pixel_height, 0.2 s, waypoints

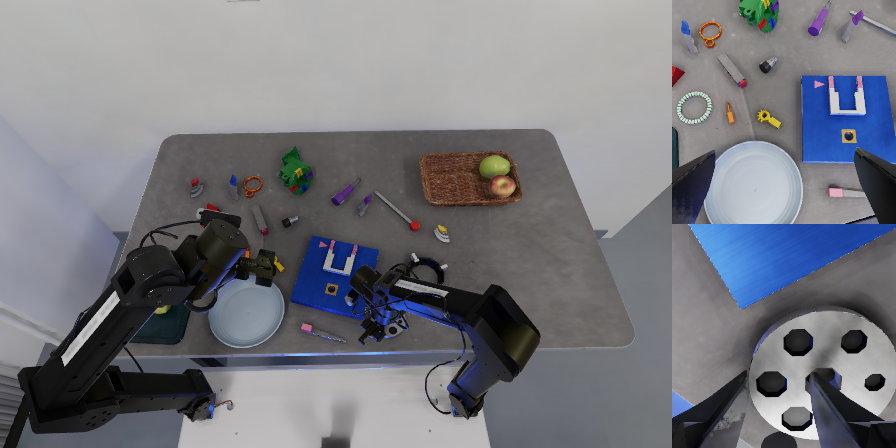R 93 967 300, 1 100 -1, 69 0 72, 37. L -189 631 335, 14 76 63, 97 0 -22, 85. Camera 986, -2 85 53, 100 3 0

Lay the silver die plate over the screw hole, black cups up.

R383326024500500500463 L244254355
